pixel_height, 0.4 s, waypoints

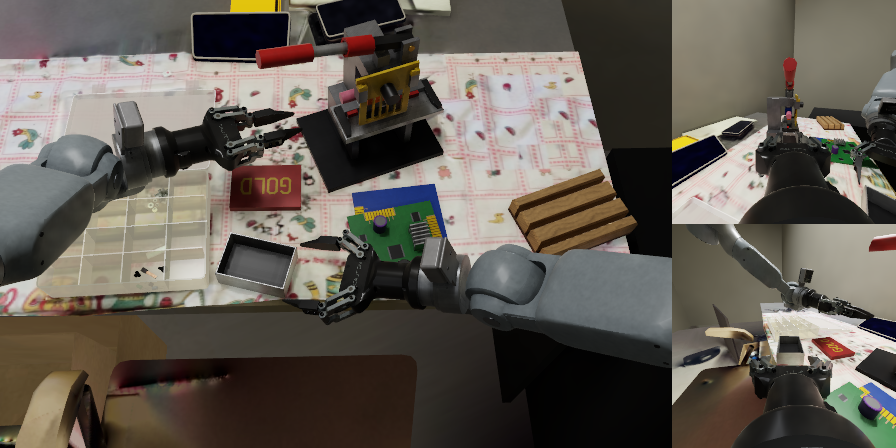R -58 848 377, -91 34 23, 25 0 97, 88. L -65 764 573, 91 17 39, 39 0 -92, 30. Camera 876, 0 88 47, 100 0 0

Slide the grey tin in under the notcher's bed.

R284271020500500500501 L291123113500500500501
